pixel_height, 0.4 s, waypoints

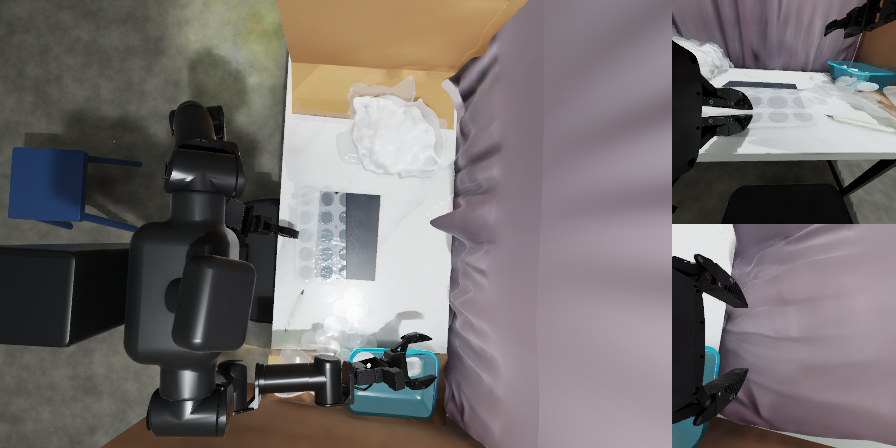R 300 1271 -351, 95 29 11, 11 1 -99, 105. L -138 1430 13, 78 58 -22, -59 80 1, 9. Camera 1470, 0 100 3, 100 0 0

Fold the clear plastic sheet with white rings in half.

L292234032500500500491
